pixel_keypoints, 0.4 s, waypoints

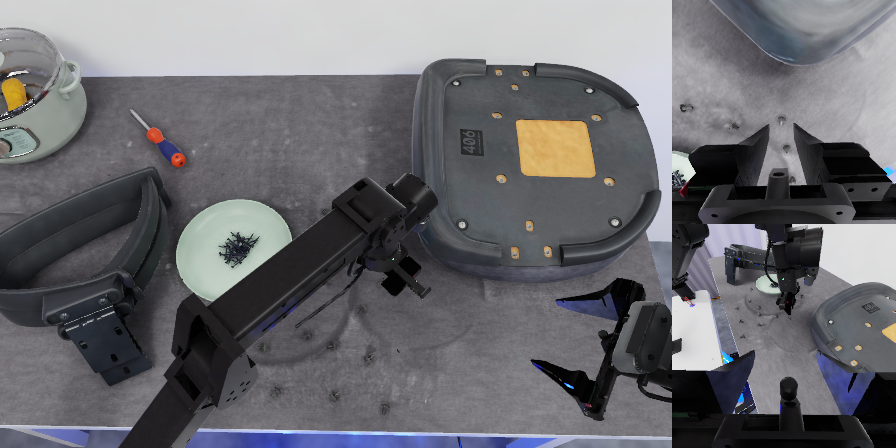R 275 139 680, -68 -9 72, 52 -76 40, 87. L 78 78 869, 15 38 91, 69 62 -37, 34. Camera 850, -2 -49 -87

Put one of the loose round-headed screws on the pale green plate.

R822703501700721499731611503 L542547540559598536536567535
